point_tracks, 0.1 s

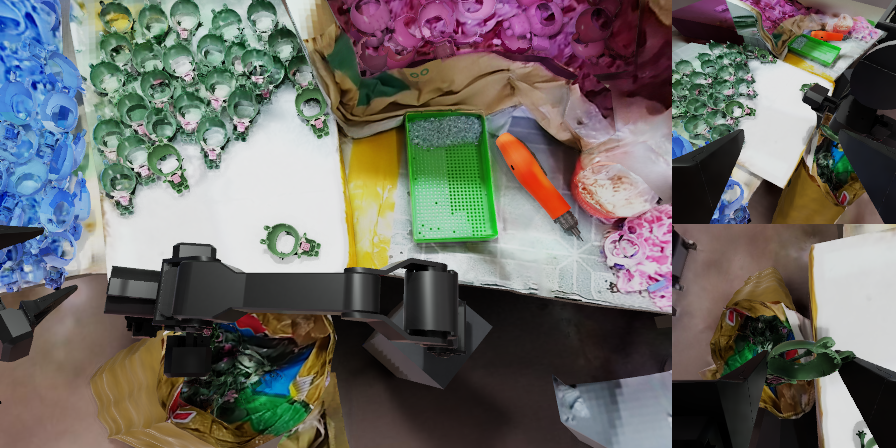R -228 141 779, -33 28 90, -2 -96 29, 58. L -355 47 624, 63 -27 73, 59 77 -22, 86. Camera 905, 0 -26 -96
0: (194.5, 304.0, 0.671)
1: (187.0, 340.3, 0.768)
2: (190.2, 289.8, 0.790)
10: (-67.4, 298.6, 0.537)
11: (70.1, 296.4, 0.612)
12: (30.5, 228.8, 0.636)

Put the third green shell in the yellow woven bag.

0: (213.1, 337.1, 0.667)
1: (206.6, 355.2, 0.771)
2: (206.3, 330.3, 0.781)
10: (-67.2, 298.8, 0.537)
11: (70.2, 296.5, 0.612)
12: (30.6, 228.9, 0.636)
